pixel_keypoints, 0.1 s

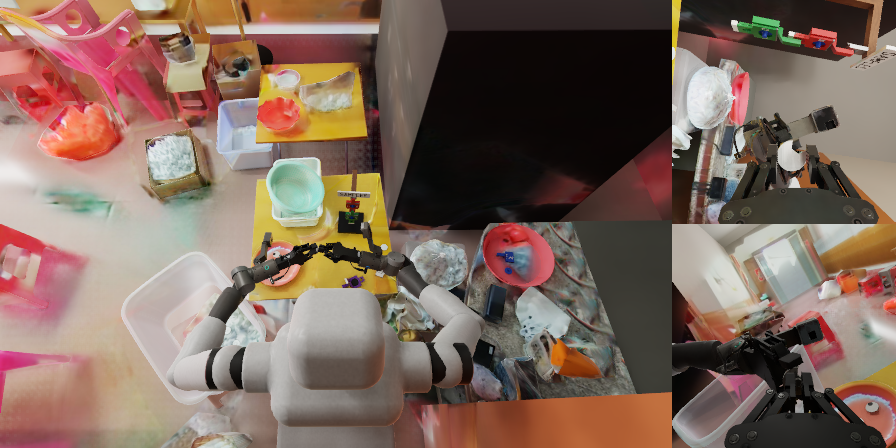R -53 84 1246, -97 -23 -3, 10 -56 82, 6. L -75 86 1250, 90 -38 20, -7 -59 -80, 27. Camera 1414, 0 -46 -89

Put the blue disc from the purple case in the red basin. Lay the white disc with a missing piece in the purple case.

R518548501484539504485534497 L446558500478532503479541497
